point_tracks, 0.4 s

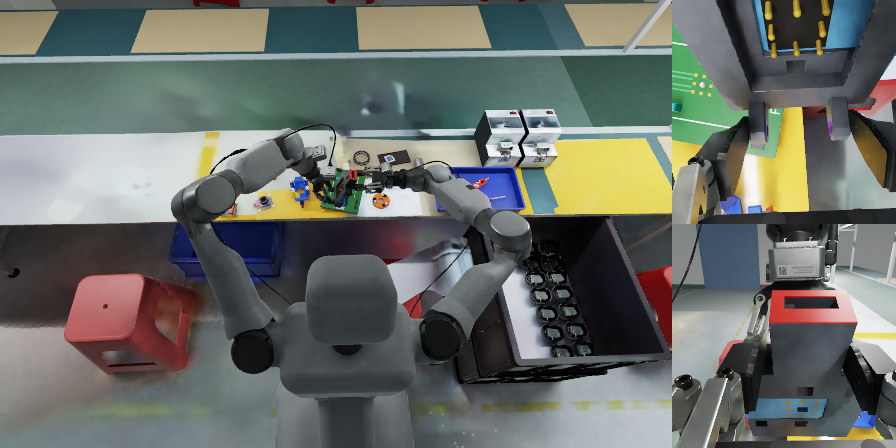R 44 -147 1230, -100 2 0, -2 -88 47, 48. L -21 -105 1314, 39 42 82, 2 88 -47, 62. Camera 1257, 0 -47 -88
0: (384.4, 179.6, 1.231)
1: (349.3, 188.8, 1.214)
2: (348.5, 172.2, 1.246)
10: (315.8, 177.4, 1.216)
11: (330.3, 204.7, 1.295)
12: (329.9, 185.5, 1.333)

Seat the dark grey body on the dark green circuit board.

0: (398.3, 179.5, 1.230)
1: (363.2, 188.6, 1.214)
2: (362.2, 172.1, 1.246)
10: (316.0, 177.6, 1.216)
11: (330.5, 202.9, 1.299)
12: (330.2, 187.6, 1.329)
